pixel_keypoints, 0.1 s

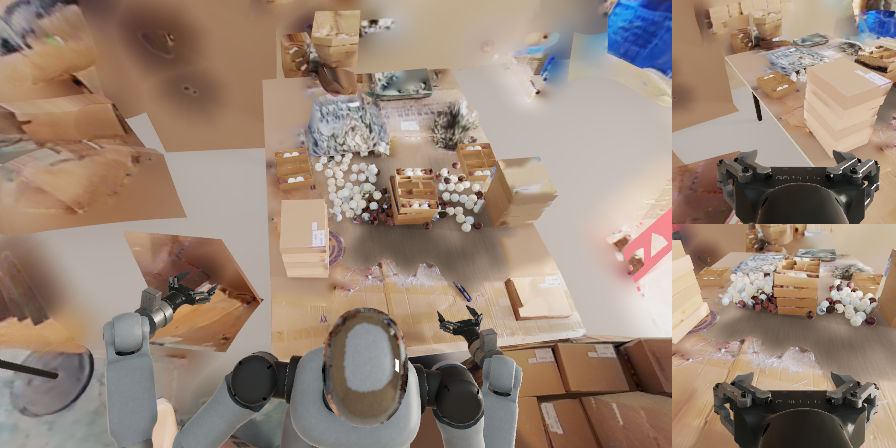R 398 289 1255, -17 -41 89, 98 -17 11, 102. L -416 170 1154, 32 -35 88, 91 36 -19, 102. Camera 1422, 0 -51 -86

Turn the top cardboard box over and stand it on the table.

L344605505387588503356565504
